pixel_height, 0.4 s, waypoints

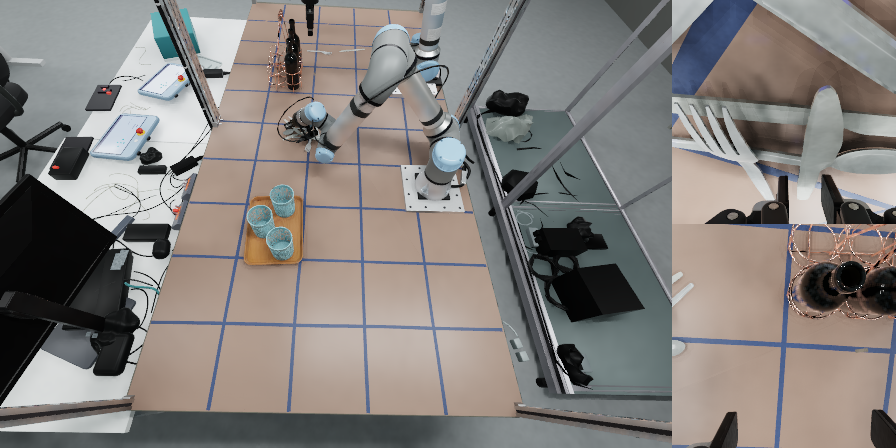R -88 701 1383, -3 100 4, -5 -4 100, 88. L -180 1009 1126, -43 71 56, -79 0 -61, 26. Camera 1026, 4 87 49, 100 -4 0

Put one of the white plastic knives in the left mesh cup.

L291124016500500500499
